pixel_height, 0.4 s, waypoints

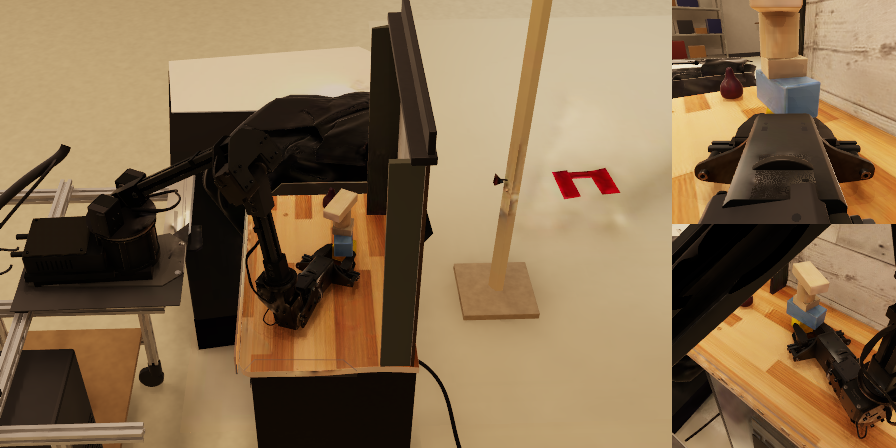R 1 952 1033, 45 8 89, 89 0 -45, 30. Camera 966, 0 65 76, 100 0 0

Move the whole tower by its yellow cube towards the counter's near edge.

R339247037502500499489
